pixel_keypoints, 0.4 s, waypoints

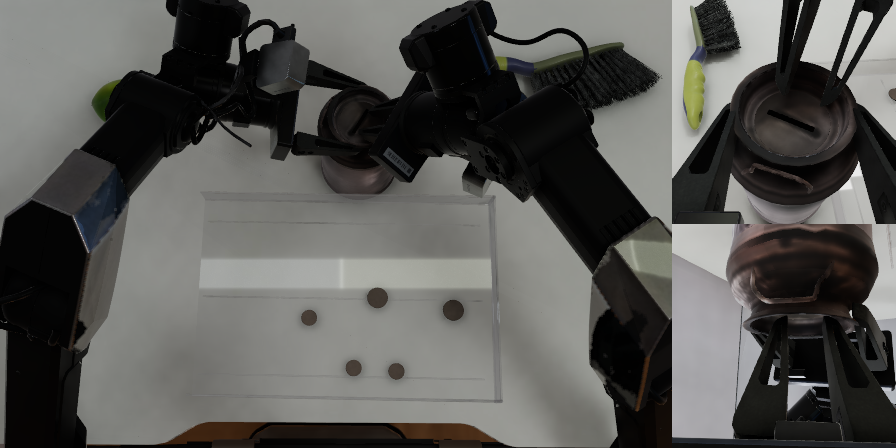R 39 -105 761, -52 -11 85, -50 85 -19, 23. L 18 -113 777, 96 16 21, -10 96 -25, 67. Camera 876, -1 -25 -97

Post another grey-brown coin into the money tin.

R624368447560333458544411464 L406309500513394501521290499
